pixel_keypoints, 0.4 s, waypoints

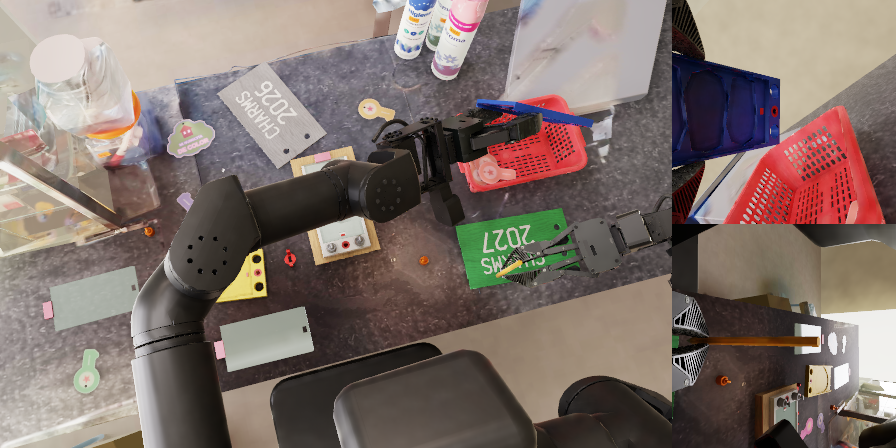R 284 80 835, -85 33 42, -24 -94 25, 6. L 317 -190 835, 87 -39 29, -41 -26 87, 88. Camera 931, 0 -26 -97

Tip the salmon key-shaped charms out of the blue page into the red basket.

R746539499673580500668564498 L633367500672333493710325506
